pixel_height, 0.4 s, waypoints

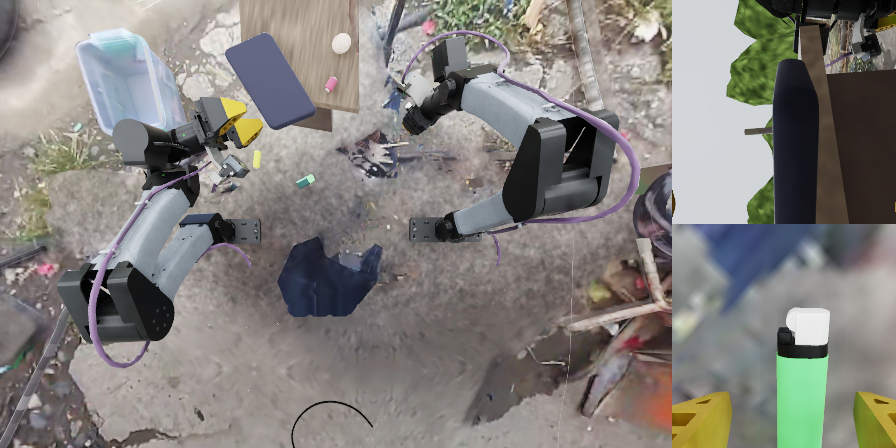R 222 718 271, -13 98 13, 70 -1 72, 52. L -169 495 184, 95 -2 33, 0 100 9, 92. Camera 725, 0 100 -4, 100 0 0

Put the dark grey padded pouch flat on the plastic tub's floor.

R416115000499503499499 L272112225499505500501
